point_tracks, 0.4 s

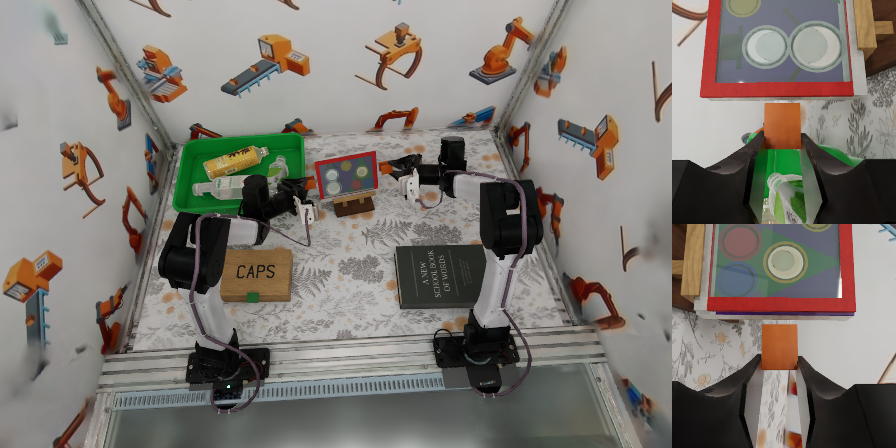R 162 -163 1071, -92 -9 37, -13 -85 -52, 25. L -87 -112 1055, 77 -41 49, 13 85 52, 25. Camera 950, -2 -52 -85
0: (433.3, 169.5, 1.026)
1: (391.7, 175.3, 1.082)
2: (390.9, 161.0, 1.059)
10: (270.0, 201.0, 0.996)
11: (307.0, 192.1, 1.067)
12: (304.3, 177.8, 1.043)

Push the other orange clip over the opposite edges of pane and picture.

0: (431.8, 169.8, 1.028)
1: (390.0, 171.8, 1.077)
2: (389.7, 165.4, 1.067)
10: (271.0, 200.5, 0.989)
11: (307.3, 187.6, 1.054)
12: (306.1, 181.3, 1.044)
